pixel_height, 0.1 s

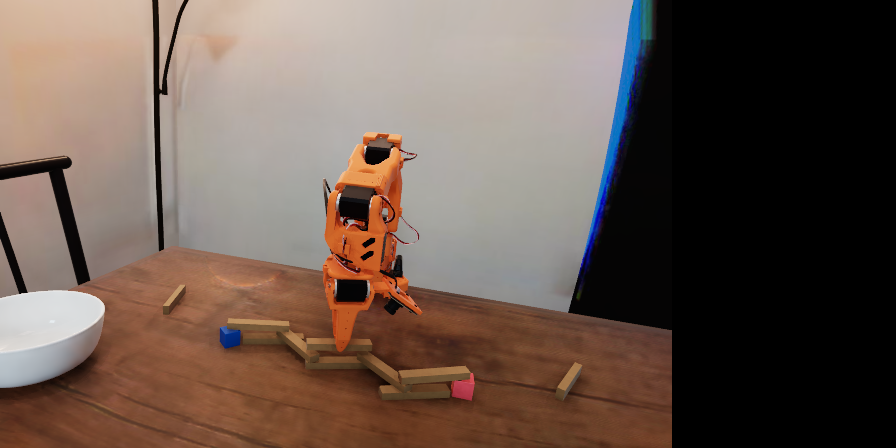R 25 239 422, -2 100 1, -15 -1 99, 11. Camera 275, 2 24 97, 100 -8 0

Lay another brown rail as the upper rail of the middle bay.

R341346031500501500497
